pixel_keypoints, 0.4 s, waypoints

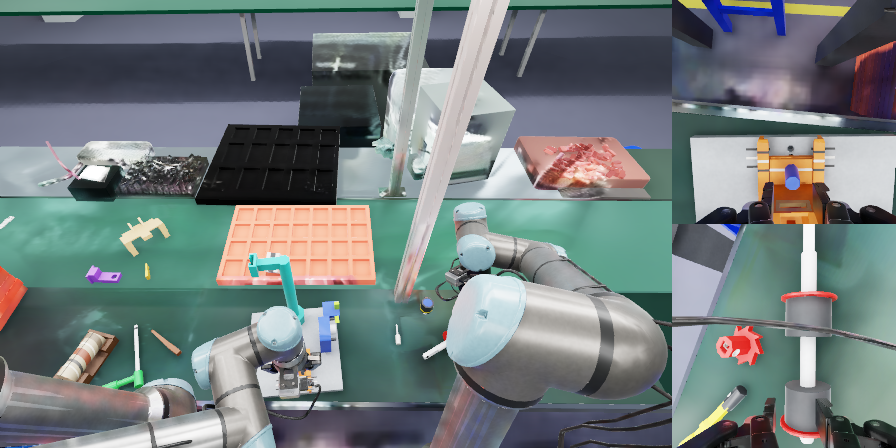R 402 247 1001, 24 90 38, -43 -25 87, 36. L -102 359 883, -1 58 82, -100 6 -6, 35. Camera 974, 0 -68 -73

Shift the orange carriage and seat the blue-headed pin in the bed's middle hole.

R639578500650638504636626496 L455705547451724542469722541
